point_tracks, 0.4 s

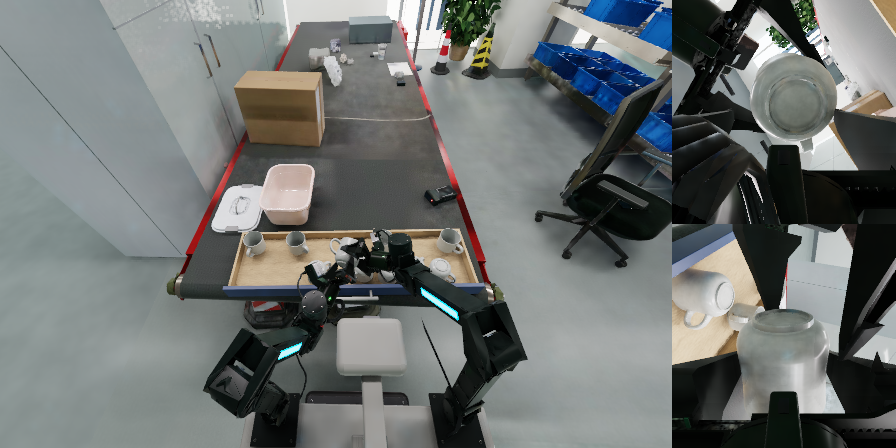R 40 100 851, -85 -10 52, -37 -59 -72, 73. L 22 124 822, 42 -72 55, -51 31 80, 87. Camera 959, -3 -64 -77
0: (383.4, 261.5, 0.789)
1: (353.0, 262.2, 0.884)
2: (343.2, 247.5, 0.817)
10: (326.3, 297.6, 0.756)
11: (334.5, 266.9, 0.865)
12: (352.8, 260.3, 0.779)

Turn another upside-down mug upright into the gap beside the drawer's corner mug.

0: (384.1, 259.0, 0.799)
1: (351.5, 254.9, 0.878)
2: (344.7, 258.1, 0.833)
10: (309.5, 311.9, 0.727)
11: (321.9, 278.0, 0.834)
12: (344.2, 278.8, 0.752)
